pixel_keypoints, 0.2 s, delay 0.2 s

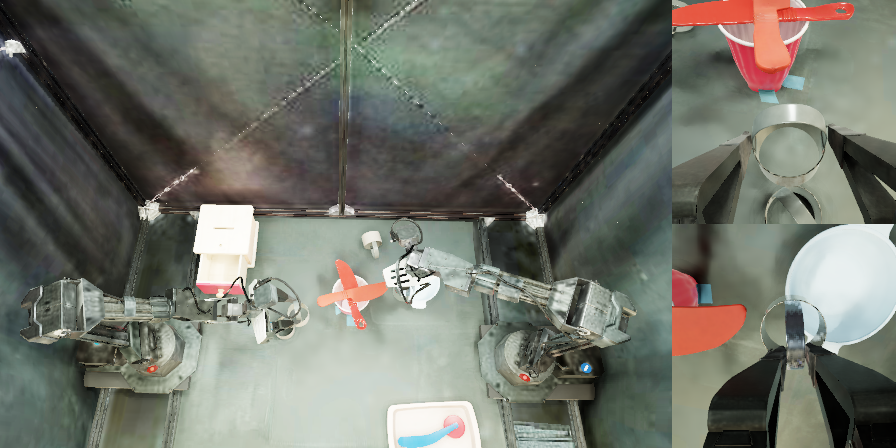R 181 147 1142, -5 31 95, 97 -23 12, 12. L -105 220 1129, 84 10 53, 22 83 -51, 51. Camera 1233, 0 -45 -89

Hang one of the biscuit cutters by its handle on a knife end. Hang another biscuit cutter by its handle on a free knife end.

R577567509564583509571581508 L418629507464644509459611504
